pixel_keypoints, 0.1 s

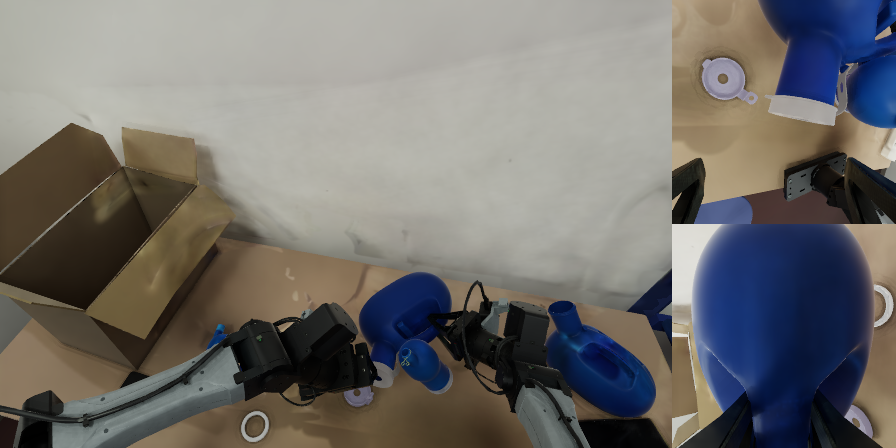R 209 207 740, -58 -17 80, 37 82 44, 30. L 25 275 641, 50 45 74, 86 -37 -36, 87. Camera 864, 0 -69 -73

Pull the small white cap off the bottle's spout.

R656681481599631479601640466 L468681569542699491499717536
